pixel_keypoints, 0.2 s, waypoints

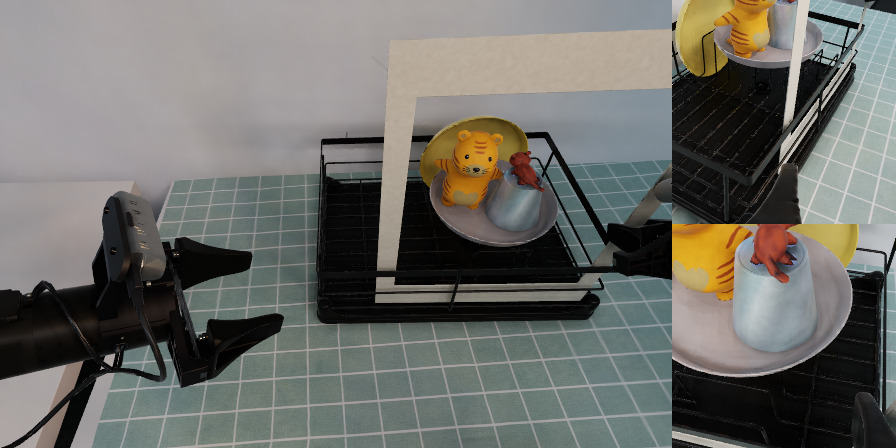R 345 8 476, -13 -24 96, 98 -18 9, 23. L -80 63 386, 85 -10 52, 46 63 -63, 73. Camera 577, -4 -67 -74

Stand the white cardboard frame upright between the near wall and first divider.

R881564504781516506796511501 L275639501436659497402547504
